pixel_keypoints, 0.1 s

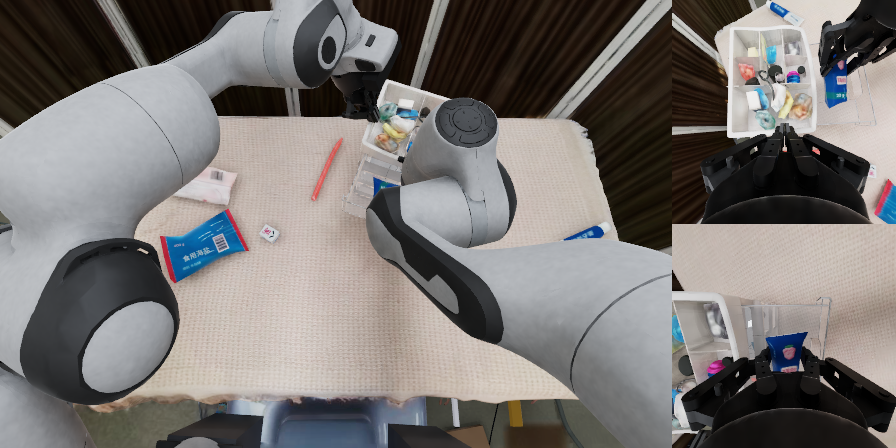R 149 -53 730, 1 19 98, -35 92 -18, 45. L 73 -221 725, 37 37 85, -42 89 -20, 1. Camera 842, 2 -35 -93

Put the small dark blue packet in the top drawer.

R588432495576452491572469501 L515276511534344510536335509
